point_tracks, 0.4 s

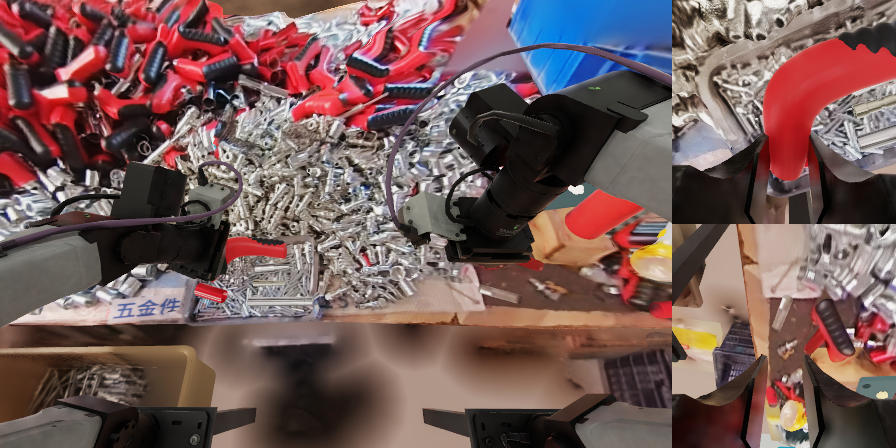R 222 44 448, -5 52 85, -1 -86 52, 28. L -226 74 564, 19 9 98, 93 29 -21, 29. Camera 598, -1 -49 -87
0: (534.7, 208.3, 0.345)
1: (489.9, 268.8, 0.435)
2: (481.2, 239.3, 0.460)
10: (168.5, 266.6, 0.446)
11: (226.7, 267.9, 0.559)
12: (204.6, 259.6, 0.569)

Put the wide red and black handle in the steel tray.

0: (534.7, 208.5, 0.345)
1: (489.9, 269.0, 0.435)
2: (481.2, 239.6, 0.460)
10: (173.9, 266.8, 0.457)
11: (222.3, 261.7, 0.573)
12: (213.1, 258.6, 0.576)
